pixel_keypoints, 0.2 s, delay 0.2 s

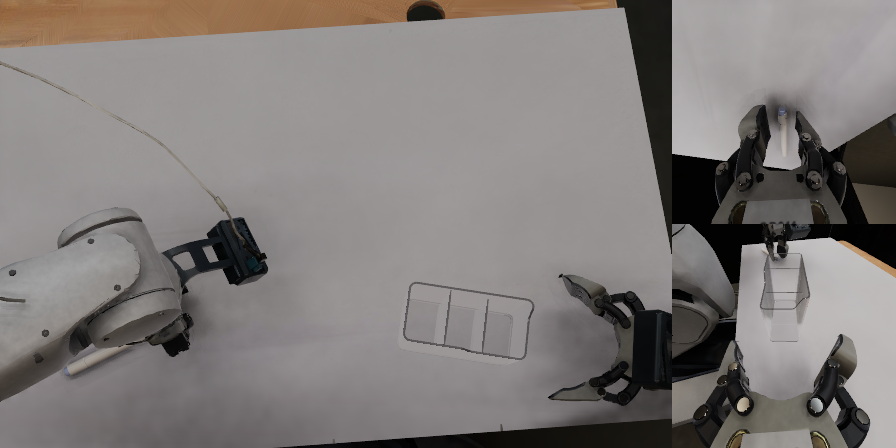R 229 122 858, -96 -8 27, 15 -96 25, 101. L -183 105 912, 0 25 97, 46 86 -22, 36. Camera 921, 0 -25 -97

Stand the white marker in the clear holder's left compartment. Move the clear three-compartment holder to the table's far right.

R811688506687743509696594505 L308620498338655503330631494
